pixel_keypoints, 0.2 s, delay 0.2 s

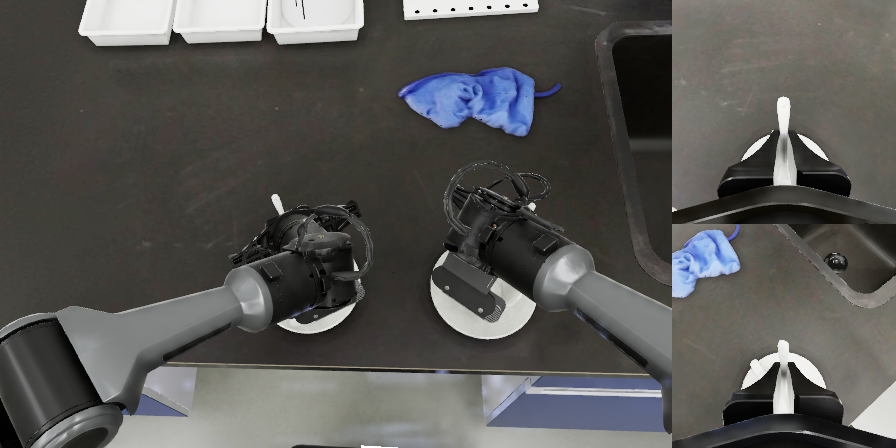R 223 6 750, 40 0 92, 76 57 -33, 6. L -64 0 787, -23 -19 95, 91 -40 13, 6. Camera 853, -7 -43 -90

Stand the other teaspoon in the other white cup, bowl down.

R654540583663528570676541573 L474561574465522563452531565
